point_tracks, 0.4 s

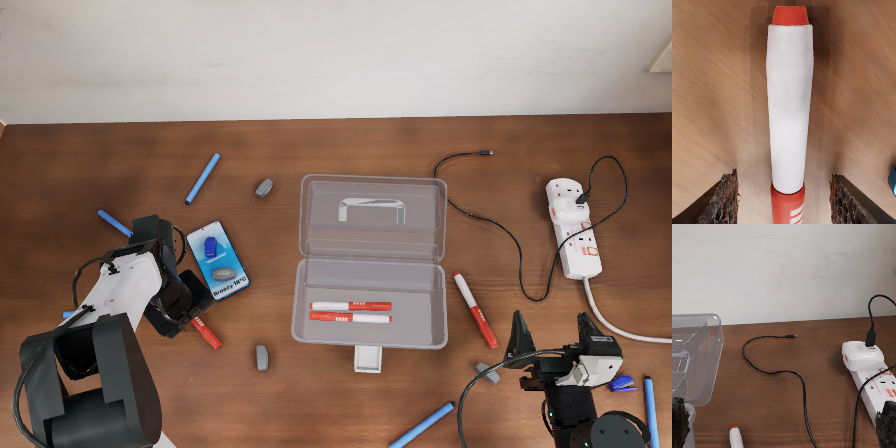R 308 138 694, 1 -87 50, 100 3 3, 91. L -264 169 883, 2 47 88, 72 -62 31, 43. Camera 878, -2 -45 -89
0: (571.1, 409.1, 0.634)
1: (513.4, 319.6, 0.692)
2: (589.4, 321.4, 0.696)
10: (169.8, 294.6, 0.777)
11: (205.2, 305.3, 0.893)
12: (176.9, 328.9, 0.873)

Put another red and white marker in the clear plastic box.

10: (167.8, 288.9, 0.749)
11: (194.3, 309.1, 0.859)
12: (184.9, 316.5, 0.852)
